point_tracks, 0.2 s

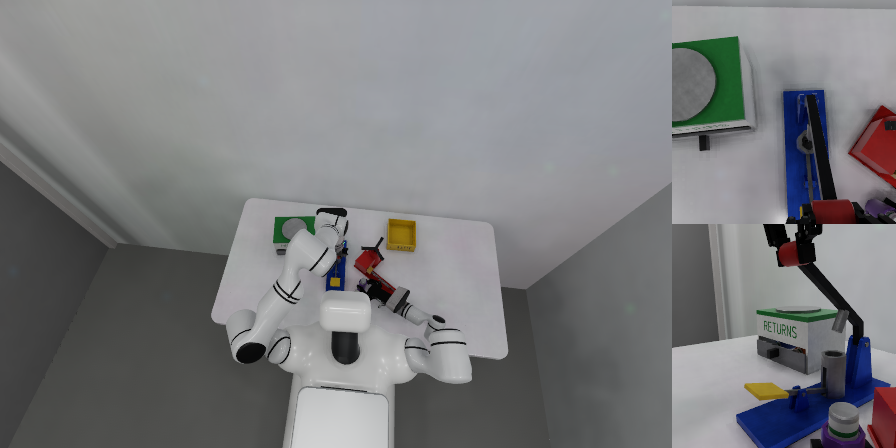R 108 243 1408, -73 -38 57, 64 -66 39, 31. L -1 116 1290, 1 35 94, 100 5 -3, 32. Camera 1379, 0 -51 -86
0: (387.0, 299.0, 1.339)
1: (358.9, 288.8, 1.398)
2: (366.6, 279.7, 1.418)
10: (335.3, 245.9, 1.178)
11: (342.8, 255.7, 1.290)
12: (328.7, 255.0, 1.291)

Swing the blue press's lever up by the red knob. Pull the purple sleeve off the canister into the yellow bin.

0: (387.8, 298.1, 1.330)
1: (360.5, 286.9, 1.391)
2: (366.3, 279.9, 1.406)
10: (335.7, 236.6, 1.169)
11: (342.6, 245.7, 1.282)
12: (329.8, 245.1, 1.284)
